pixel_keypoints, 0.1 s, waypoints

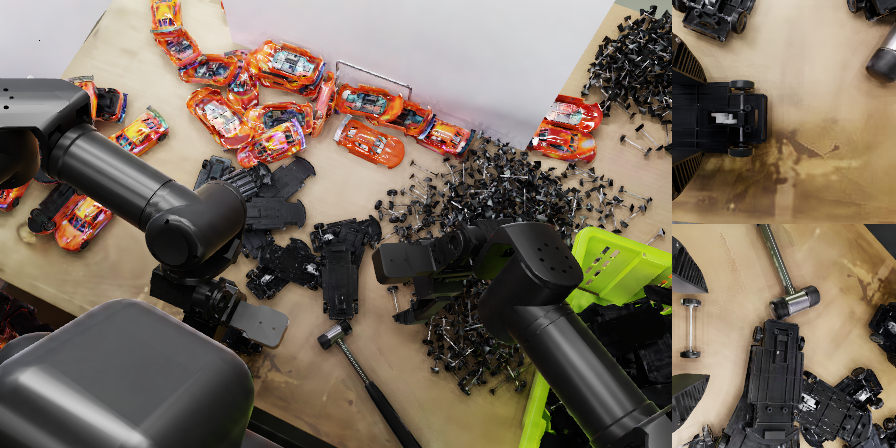R 94 114 982, -41 40 82, -20 -91 35, 66. L -177 171 1007, 5 38 93, -39 86 -33, 54. Camera 1014, 0 -35 -94

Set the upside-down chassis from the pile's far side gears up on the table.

R598571506565644506553573504 L376627500381693497406617503
